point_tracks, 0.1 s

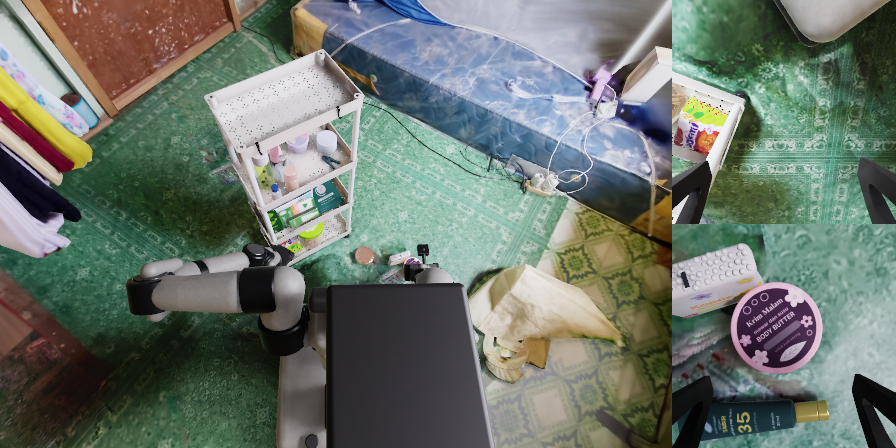R 335 189 1478, -1 2 100, 100 -2 1, 88. L -198 158 1196, -3 45 89, -55 74 -39, 89. Camera 1494, 0 -46 -89
0: (425.6, 273.7, 1.358)
1: (404.9, 270.7, 1.478)
2: (431.2, 270.0, 1.479)
10: (271.4, 258.7, 1.088)
11: (265.6, 285.2, 1.174)
12: (286.1, 259.1, 1.217)

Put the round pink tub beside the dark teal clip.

0: (425.6, 274.4, 1.360)
1: (404.8, 271.2, 1.479)
2: (431.4, 270.9, 1.480)
10: (271.4, 258.7, 1.088)
11: (265.7, 285.2, 1.174)
12: (286.1, 259.1, 1.217)
